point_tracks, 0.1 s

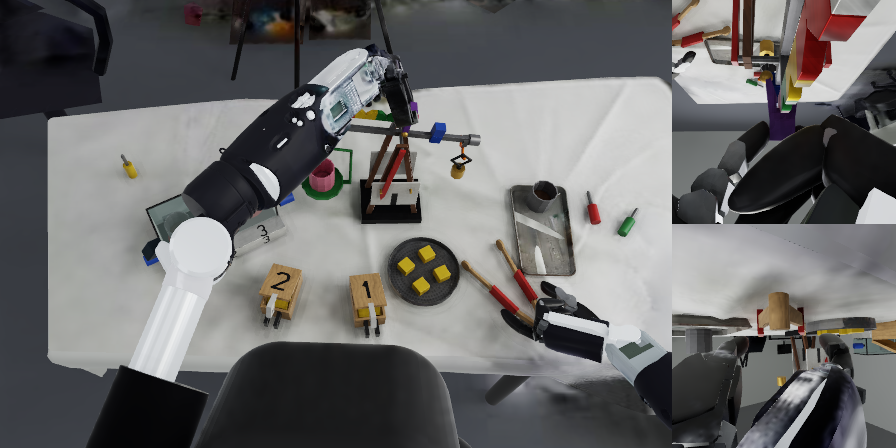R 299 120 915, -48 -44 76, -85 44 -29, 69, tips 20 -19 149, 14 67 149, 0 30 93, -13 21 91, -33 33 93. L 106 -160 810, 72 24 65, -11 -89 44, 15, tips 18 15 147, 29 57 136, 28 31 78, 40 30 74, 52 32 72. Camera 895, 0 -48 -88
0: (588.5, 346.2, 0.824)
1: (547.7, 287.0, 0.927)
2: (504.6, 314.4, 0.902)
3: (0.020, -0.019, 0.149)
4: (0.014, 0.067, 0.149)
5: (0.000, 0.030, 0.093)
6: (-0.013, 0.021, 0.091)
7: (-0.033, 0.033, 0.093)
10: (351.2, 74.0, 0.732)
11: (410.3, 98.9, 0.818)
12: (414.4, 118.8, 0.802)
13: (0.018, 0.015, 0.147)
14: (0.029, 0.057, 0.136)
15: (0.028, 0.031, 0.078)
16: (0.040, 0.030, 0.074)
17: (0.052, 0.032, 0.072)

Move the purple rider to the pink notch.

0: (588.5, 346.3, 0.824)
1: (549.3, 286.1, 0.928)
2: (502.9, 315.5, 0.901)
3: (0.020, -0.018, 0.149)
10: (349.4, 75.1, 0.735)
11: (408.5, 98.2, 0.821)
12: (413.1, 120.0, 0.804)
